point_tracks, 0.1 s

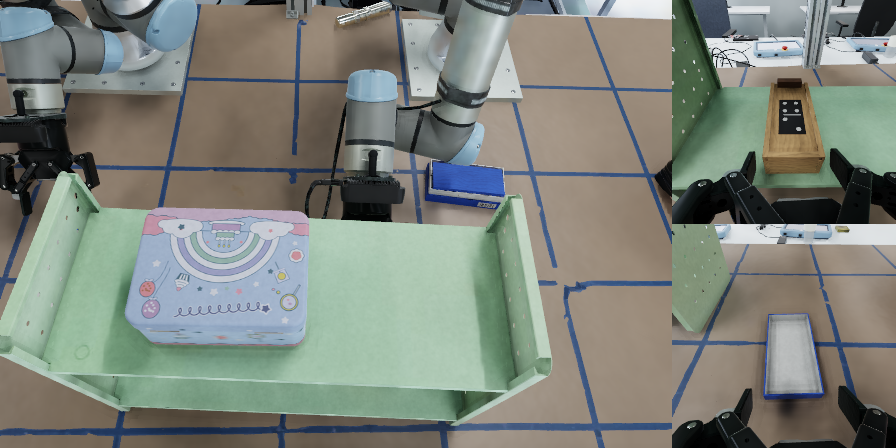R -481 -16 850, 0 96 27, -100 2 -6, 88. L 43 98 765, -4 100 5, -100 -3 -3, 80. Camera 807, 5 -49 -87
0: (44.2, 144.1, 0.817)
1: (87.7, 214.0, 0.853)
2: (22.8, 215.2, 0.846)
10: (367.0, 210.0, 0.758)
11: (331.4, 286.8, 0.763)
12: (396.2, 288.8, 0.766)

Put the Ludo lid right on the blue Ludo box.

0: (44.0, 144.0, 0.817)
1: (87.6, 213.9, 0.853)
2: (22.7, 215.1, 0.846)
10: (390.4, 171.0, 0.779)
11: (349.1, 240.5, 0.805)
12: (410.6, 250.3, 0.790)
